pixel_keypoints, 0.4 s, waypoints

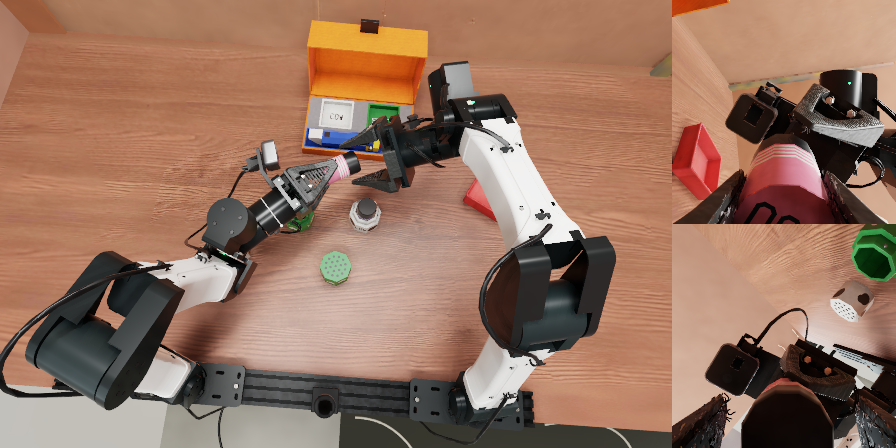R 28 -101 676, -90 16 41, 33 86 39, 62. L -10 -88 671, 80 -60 10, 2 -13 -99, 36. Camera 814, 1 -32 -95

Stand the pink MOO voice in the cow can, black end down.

R618372475535360474550434479 L435485500494414505494425496
